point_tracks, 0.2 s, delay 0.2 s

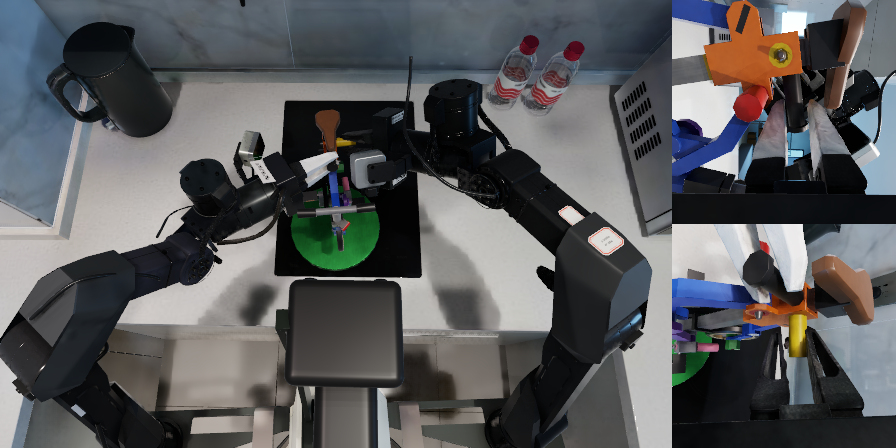R 27 -126 684, -79 -23 56, -8 -88 -48, 12. L -8 -91 663, 88 -45 14, -5 -38 -93, 12. Camera 929, -1 -32 -95
0: (424.7, 152.7, 0.617)
1: (354.1, 151.6, 0.692)
2: (352.7, 131.3, 0.677)
10: (257.0, 198.2, 0.647)
11: (329.8, 156.5, 0.648)
12: (331.1, 167.4, 0.678)

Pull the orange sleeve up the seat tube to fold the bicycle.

0: (424.7, 152.7, 0.617)
1: (353.8, 147.8, 0.689)
2: (353.0, 135.2, 0.680)
10: (253.6, 197.0, 0.642)
11: (326.0, 151.3, 0.635)
12: (328.6, 167.0, 0.679)
